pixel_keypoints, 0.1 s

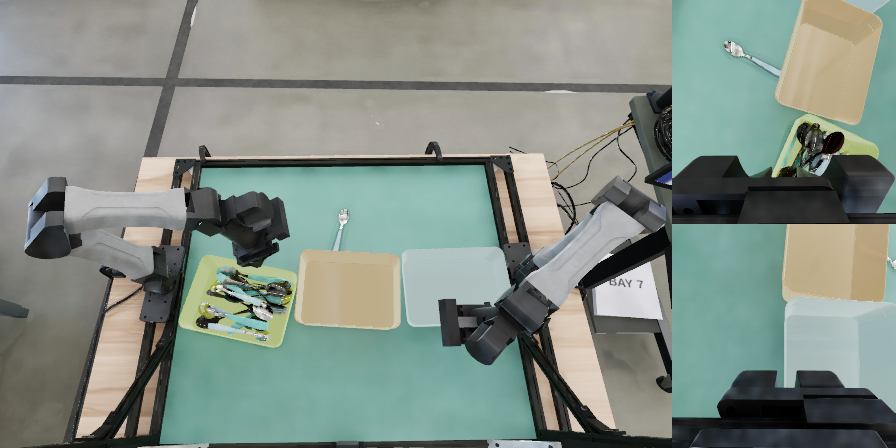R 308 233 929, -34 27 90, -3 -96 28, 1. L -194 82 962, 39 41 83, 22 83 -51, 37. Camera 1019, -1 -42 -91

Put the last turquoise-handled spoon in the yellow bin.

R671642482633652484632642482 L407514498440554502430523504
